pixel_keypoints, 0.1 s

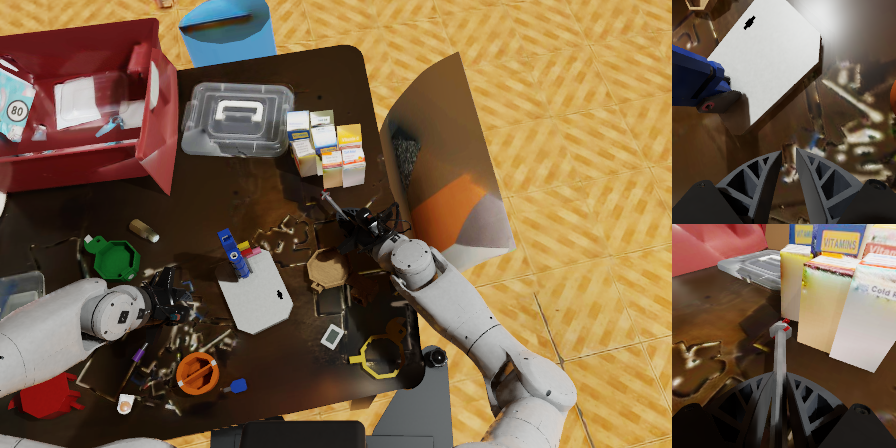R 20 -17 1246, -56 -44 71, 77 -59 24, 10. L -310 167 1122, 32 10 94, -22 97 -3, 21. Camera 1194, -1 -38 -92

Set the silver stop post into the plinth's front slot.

R541520489506488490513479489 L315623500350632500354607500
